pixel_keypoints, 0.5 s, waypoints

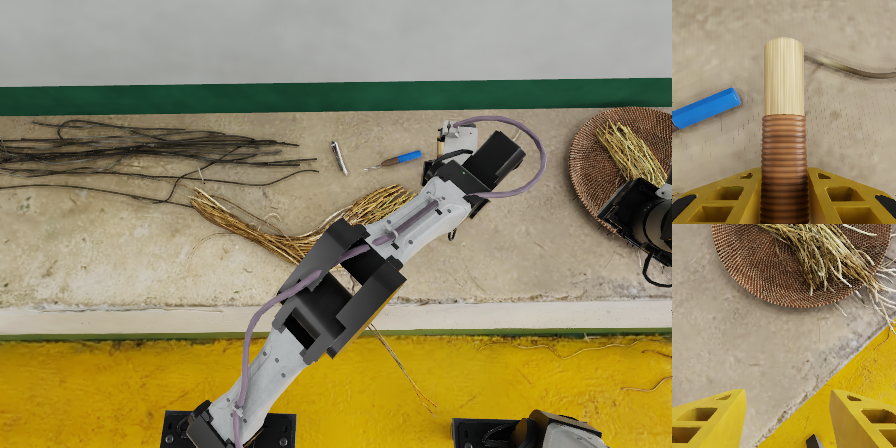R 409 -4 607, 35 -5 94, 75 61 -25, 43. L 199 -94 835, 4 -30 95, 100 8 -1, 20. Camera 787, 0 -37 -93

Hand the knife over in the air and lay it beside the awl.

R831502500777472501823517499 L617453525610432521598430521
